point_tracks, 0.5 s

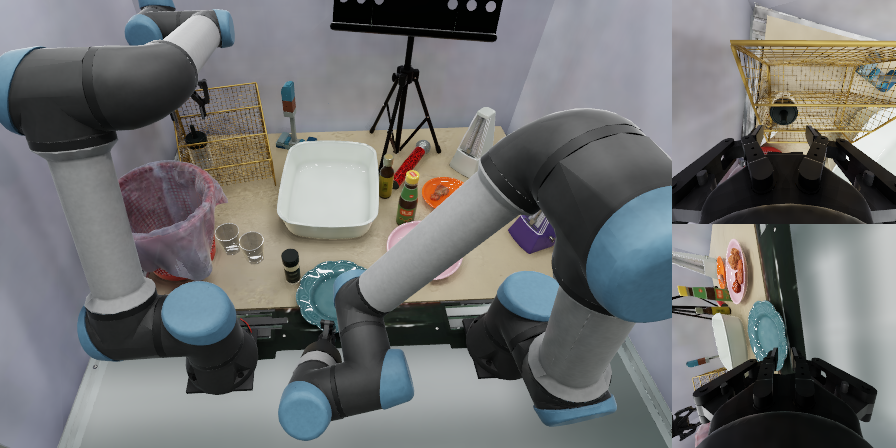R -14 242 861, 11 -8 99, -9 99 9, 22. L -409 -301 1137, 4 77 64, 97 -19 16, 65. Camera 867, -1 -67 -75
0: (320.9, 362.9, 0.742)
1: (330.2, 329.3, 0.859)
2: (328.4, 348.6, 0.863)
10: (176.6, 72.6, 1.060)
11: (204.6, 113.8, 1.144)
12: (173.4, 118.1, 1.131)

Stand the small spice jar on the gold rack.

0: (320.9, 362.9, 0.742)
1: (330.3, 329.3, 0.859)
2: (328.4, 348.6, 0.863)
10: (176.0, 71.3, 1.057)
11: (204.4, 112.5, 1.141)
12: (173.0, 116.9, 1.128)
